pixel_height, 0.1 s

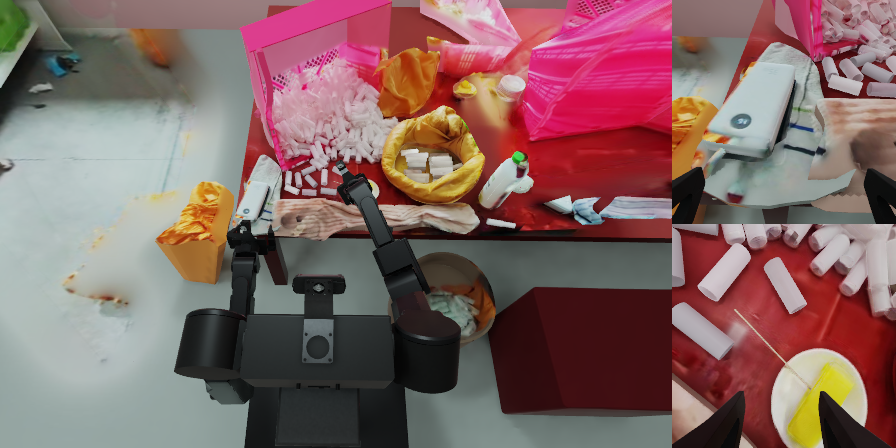R 57 1119 762, -10 76 64, 85 -27 45, 46. L -259 1118 598, 1 35 94, 100 -1 -1, 99. Camera 1198, 0 88 48, 100 0 0

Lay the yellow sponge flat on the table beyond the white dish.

R354190080506527514501 L255228081
